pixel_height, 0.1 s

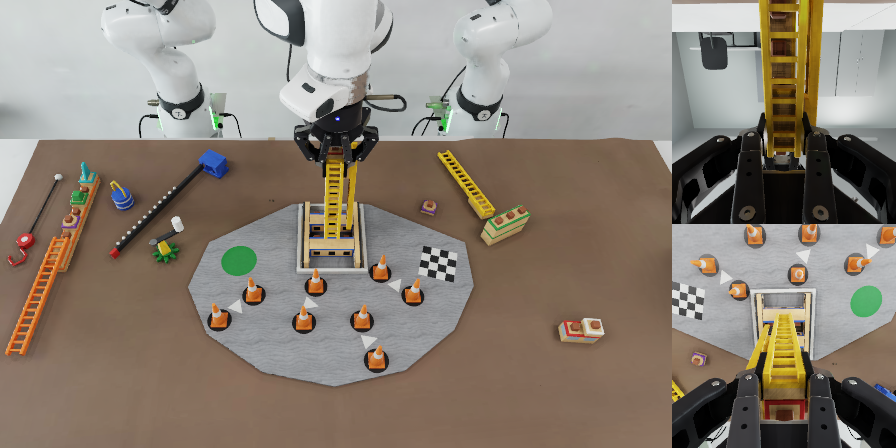R 18 616 568, 0 100 -2, -100 0 0, 32. L 21 639 648, 1 12 -99, 100 -1 1, 32. Camera 890, 3 81 59, 100 -3 0

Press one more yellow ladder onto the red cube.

R336168272501500500468 L337138262504508501468
